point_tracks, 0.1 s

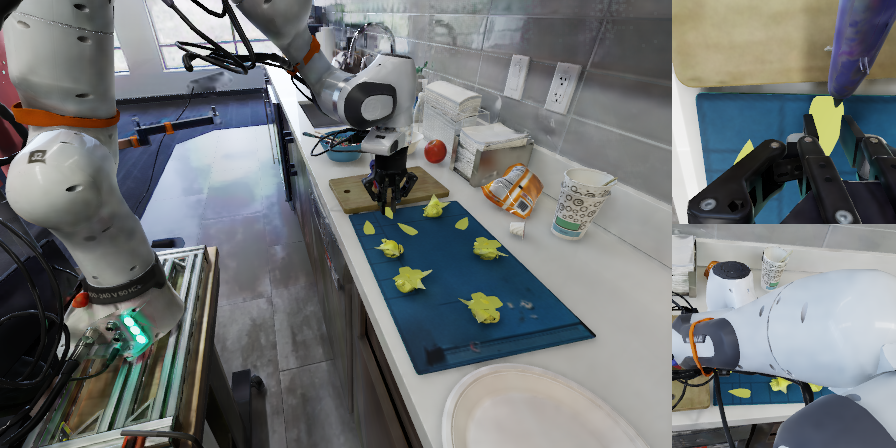R 130 -40 829, 3 83 55, 98 -13 14, 24. Camera 451, -4 -83 -55
0: (390.5, 163.6, 0.763)
1: (379.4, 209.2, 0.826)
2: (396.1, 207.0, 0.832)

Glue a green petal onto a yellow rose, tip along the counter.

0: (391.3, 161.5, 0.762)
1: (384.7, 206.7, 0.827)
2: (392.4, 205.7, 0.829)
